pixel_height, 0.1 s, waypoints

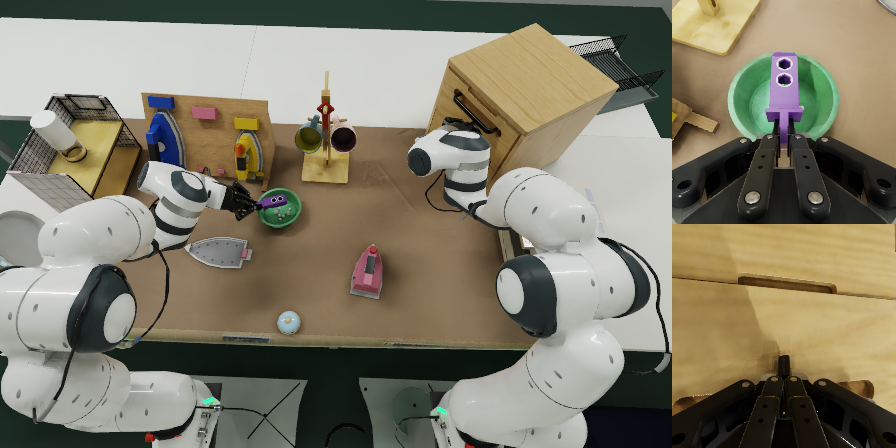R 411 816 781, 61 37 70, -75 -1 66, 0. L -232 968 588, 64 74 20, 29 1 -96, 9. Camera 1046, 1 88 48, 100 -1 0

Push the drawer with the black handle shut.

R474124228499498500501 L258206077499500500491
